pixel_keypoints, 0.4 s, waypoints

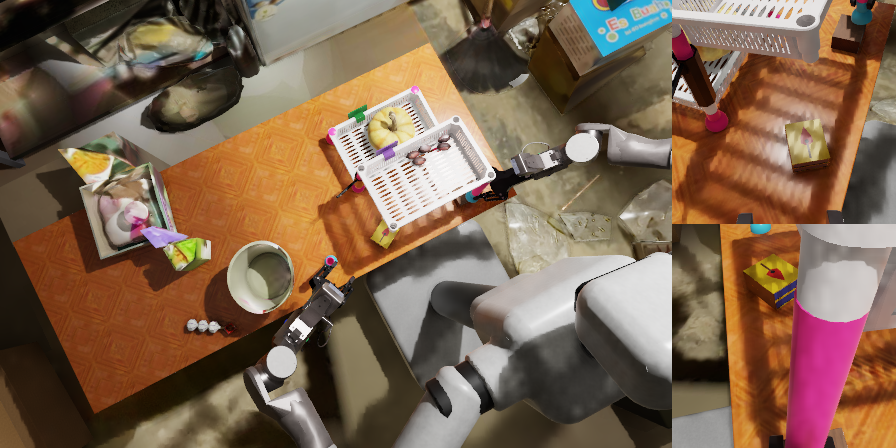R 360 -81 1182, -80 36 48, -30 -93 20, 20. L 12 113 1038, 52 -59 62, 76 65 -3, 44. Camera 1258, 0 -9 -100

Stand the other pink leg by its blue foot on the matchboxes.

R685424500641459502637447498 L474654635501598619474584619
